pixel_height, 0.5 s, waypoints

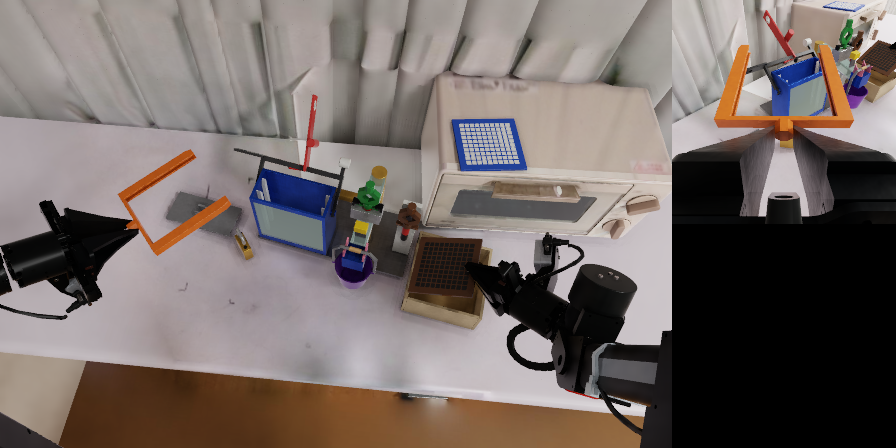R 208 688 303, -60 39 70, -42 -90 13, 4. L -285 606 327, 76 35 55, 59 -2 -80, 15. Camera 822, 0 87 48, 100 0 0

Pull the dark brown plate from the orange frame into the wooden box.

R468273086495500488496 L127226221502499499485
